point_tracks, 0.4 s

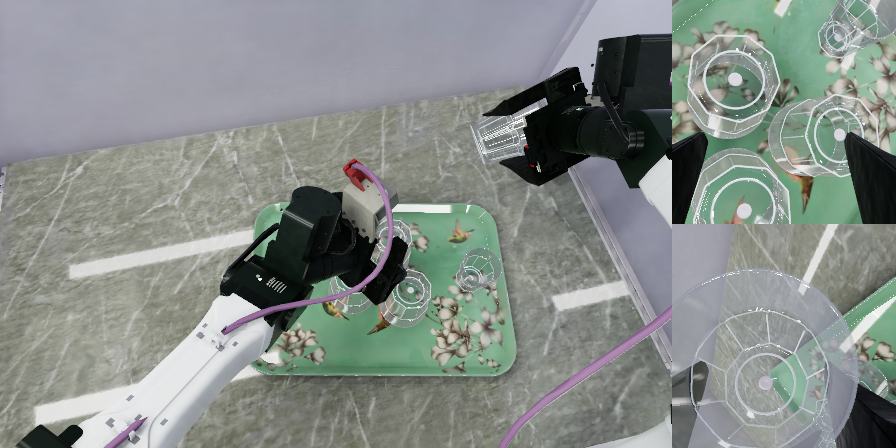R 249 -132 639, -18 -27 94, 42 85 33, 76. L 69 48 655, 74 -19 64, 62 55 -56, 85. Camera 743, 1 -42 -91
0: (557.8, 143.4, 0.526)
1: (494.0, 105.3, 0.624)
2: (513.0, 164.2, 0.655)
10: (321.2, 276.2, 0.579)
11: (406.2, 276.5, 0.626)
12: (359.0, 235.7, 0.685)

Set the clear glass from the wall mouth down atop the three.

0: (579.2, 142.7, 0.438)
1: (494.8, 124.8, 0.543)
2: (496.7, 168.1, 0.554)
10: (354.5, 265.4, 0.541)
11: (449.4, 219.0, 0.533)
12: (396.7, 203.9, 0.622)
